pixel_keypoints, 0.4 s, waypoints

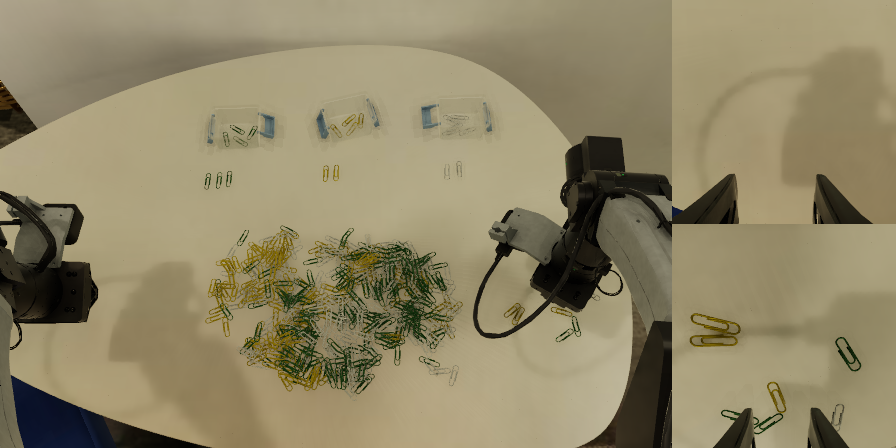R 286 82 834, 4 43 90, 56 -76 33, 27. L -319 84 780, 5 12 99, 100 0 -5, 39. Camera 853, -4 -44 -90

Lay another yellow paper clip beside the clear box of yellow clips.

R752573518721651511728598517 L187600500266603500214602500
